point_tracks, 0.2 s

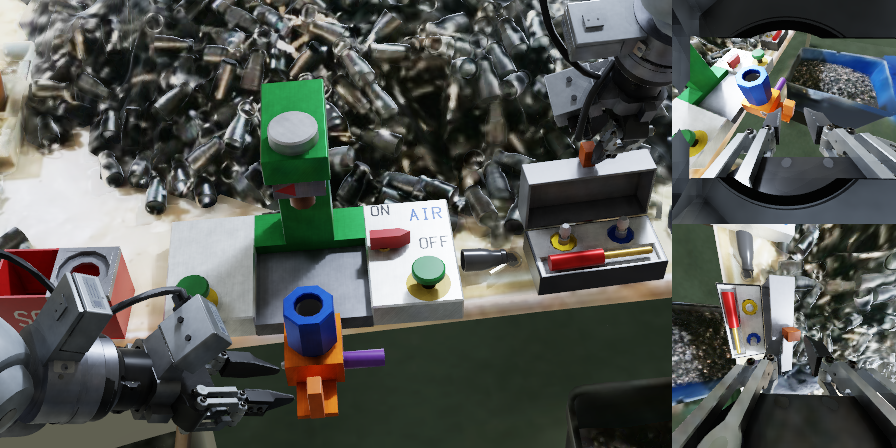R 276 -83 1045, -4 39 92, -12 -91 39, 29. L -56 147 896, 76 14 64, 42 65 -64, 35. Camera 850, -7 -68 -73
0: (630.0, 87.9, 0.935)
1: (599.2, 166.8, 1.036)
2: (589.3, 126.4, 1.055)
10: (161.1, 379.8, 0.820)
11: (286.9, 407.5, 0.879)
12: (264.4, 362.5, 0.913)

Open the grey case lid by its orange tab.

0: (629.1, 86.4, 0.933)
1: (597.7, 165.2, 1.034)
2: (587.9, 125.4, 1.053)
10: (161.4, 380.0, 0.820)
11: (286.9, 407.4, 0.879)
12: (264.9, 363.2, 0.913)
